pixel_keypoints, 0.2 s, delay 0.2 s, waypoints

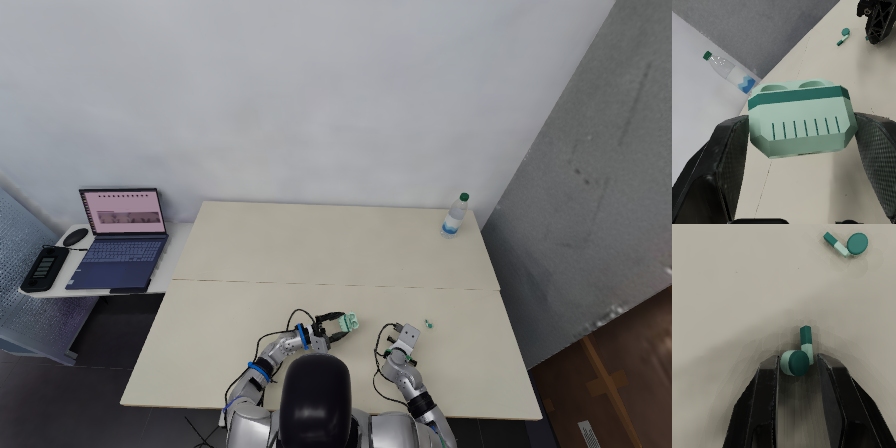R 225 373 996, 41 -6 91, 84 41 -35, 18. L 23 305 954, 94 -24 24, 20 96 18, 54. Camera 1008, 2 -65 -76

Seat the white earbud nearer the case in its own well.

R564697483566668485575674489 L470667501509655497506641505
